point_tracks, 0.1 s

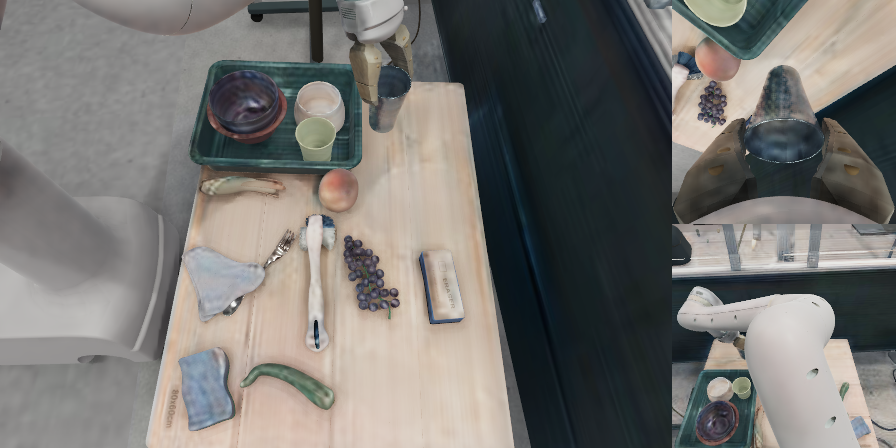R 87 -232 723, 25 66 71, 73 -61 31, 84. Camera 768, 1 -45 -89
0: (374.1, 14.1, 0.638)
1: (365.8, 102.1, 0.706)
2: (408.6, 70.4, 0.739)

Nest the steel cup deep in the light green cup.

0: (353.7, 13.1, 0.646)
1: (348.9, 99.3, 0.715)
2: (389.4, 69.7, 0.746)
